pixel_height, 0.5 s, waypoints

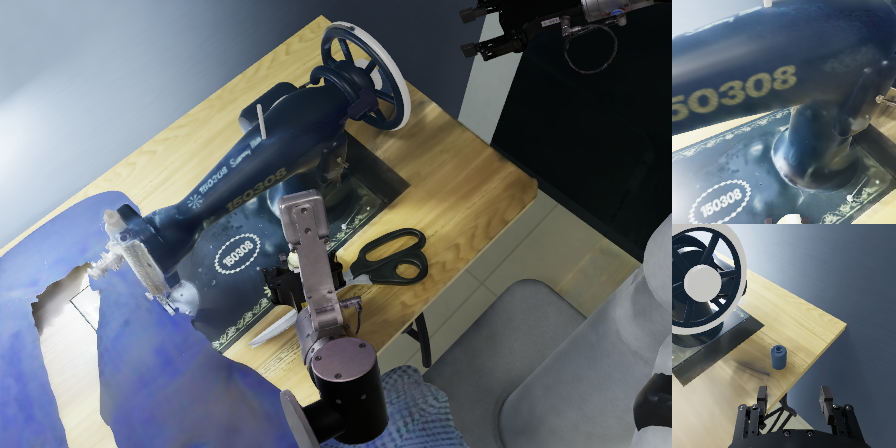R 177 670 615, -88 47 6, 7 -1 100, 51. L -47 768 335, -23 59 78, 96 0 28, 27. Camera 783, 0 89 45, 100 0 0

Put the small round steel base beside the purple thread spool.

R474031114500500500501 L337268053500500500491
